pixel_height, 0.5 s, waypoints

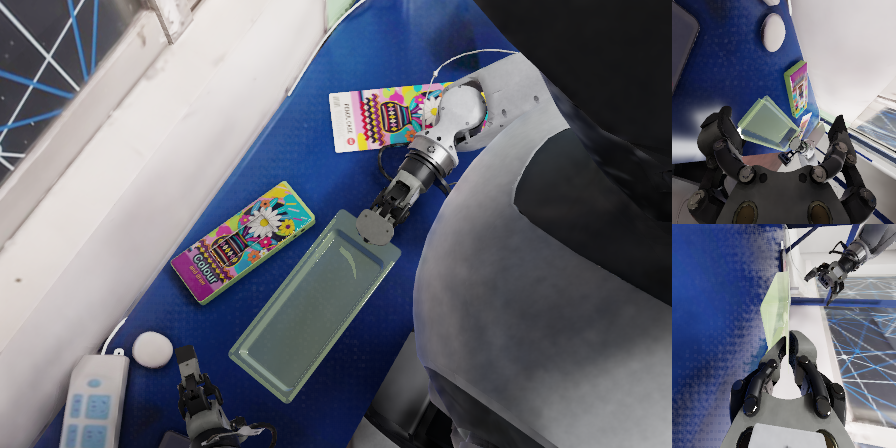R 51 870 277, -60 11 -79, -7 -99 -8, 2. L -172 797 54, -30 71 64, -29 -71 64, 120. Camera 938, 0 95 33, 100 0 0

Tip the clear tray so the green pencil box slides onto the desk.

R368239063503500499541 L204385141500500500501
